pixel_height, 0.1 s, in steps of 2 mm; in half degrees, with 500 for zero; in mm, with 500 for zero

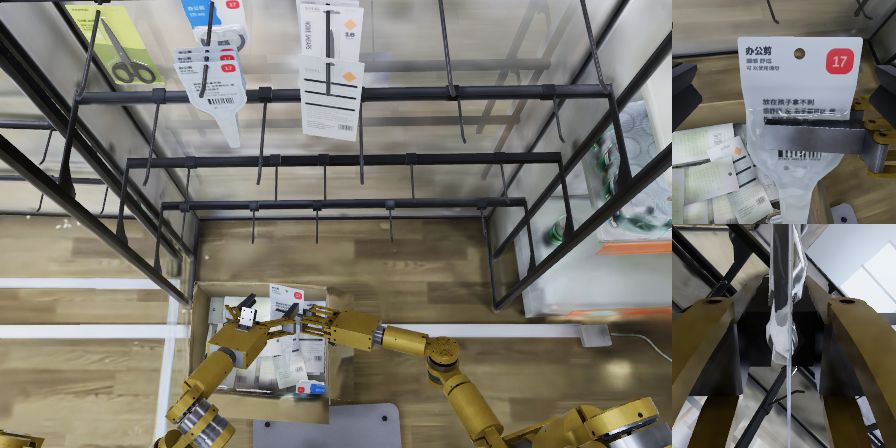R -138 1345 280, -94 21 26, -33 -70 -63, 7. L -148 1282 292, 32 71 63, 95 -20 -25, 90. Camera 1909, -1 94 35, 100 1 0

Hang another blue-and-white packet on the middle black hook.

R276317290499500500493 L276301313500500500501
